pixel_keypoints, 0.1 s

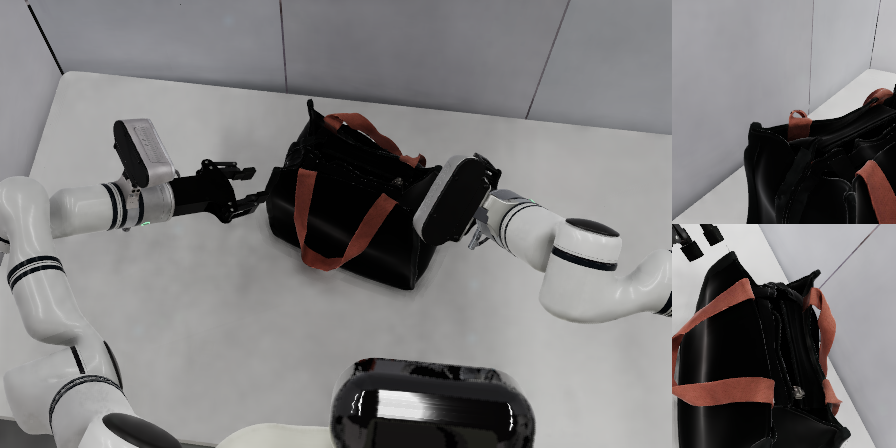R 153 -44 1085, -21 -24 95, 48 -87 -11, 60. L -117 -52 1181, 76 -15 63, 47 80 -38, 35. Camera 1224, 0 -43 -90

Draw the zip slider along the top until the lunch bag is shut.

R658480500 L330462494417471494400420495
